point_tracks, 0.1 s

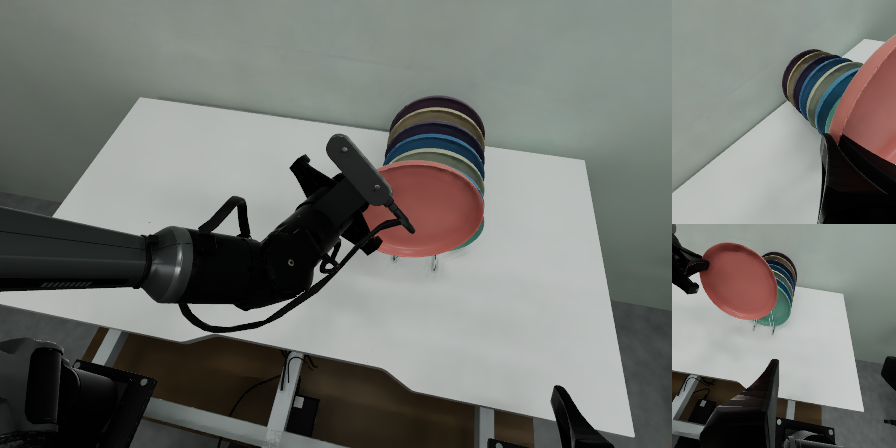R 251 156 303, 8 -40 91, 100 -2 -9, 100. L 33 -56 489, 45 -45 77, 67 74 5, 5. Camera 661, 0 -51 -86
0: (778.2, 596.9, 0.193)
1: (555.1, 404.2, 0.308)
2: (704.7, 408.0, 0.297)
10: (317.7, 222.9, 0.396)
11: (365.7, 190.4, 0.489)
12: (353.9, 177.1, 0.488)

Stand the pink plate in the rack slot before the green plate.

10: (336.9, 219.3, 0.389)
11: (384.7, 181.6, 0.476)
12: (375.6, 169.9, 0.474)
